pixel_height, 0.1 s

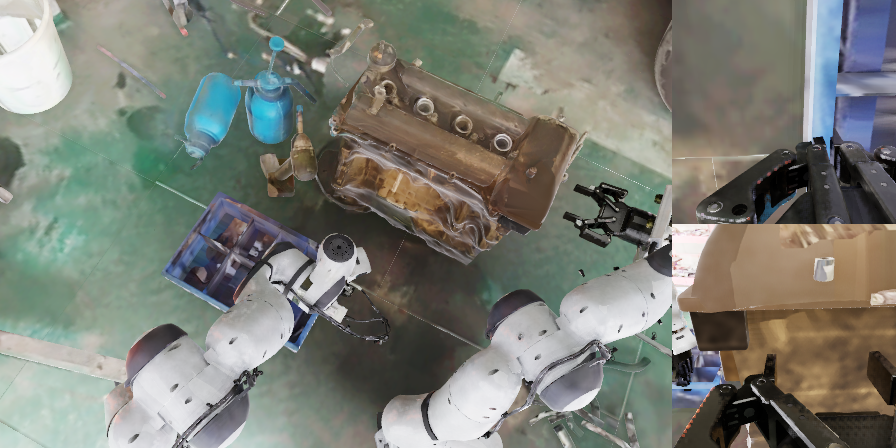R 600 1052 482, -87 17 47, 47 -1 88, 71. L 89 1426 372, -1 100 0, -89 -1 46, 8. Camera 1534, 7 93 36, 100 -8 0

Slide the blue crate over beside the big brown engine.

R571201482499500500501 L352286113500495500493
